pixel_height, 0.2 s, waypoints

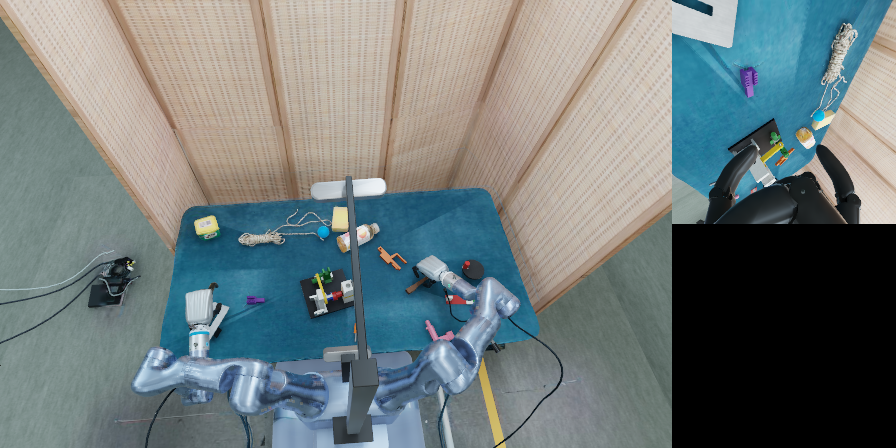R 312 1370 621, -45 85 -28, -54 -1 84, 30, tips -31 98 112, -51 121 134, -52 87 95, -55 85 65, -70 83 53. L -405 1198 489, 46 69 56, -13 -57 81, 52, tips 25 94 124, 45 133 141, 38 76 82, 48 74 63, 62 70 51. Camera 1406, -1 84 54, 100 1 0

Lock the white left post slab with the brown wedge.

R421280036500500500505t501500499i500499500 L218297207500501498506t500501499i500499500l500500500
